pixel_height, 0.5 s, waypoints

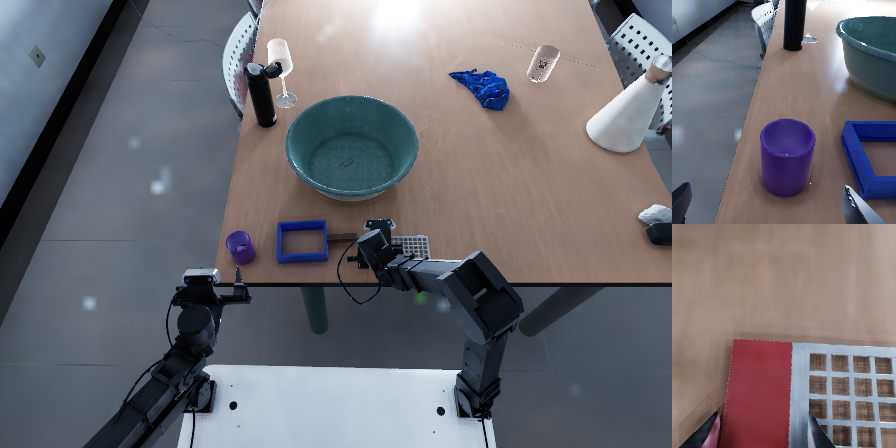R 94 967 498, -1 75 66, 100 0 2, 46. L -289 843 382, -1 21 98, 100 -1 1, 82. Camera 980, -2 85 52, 100 2 0

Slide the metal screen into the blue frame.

R379253008499501498515 L249265141487496499491
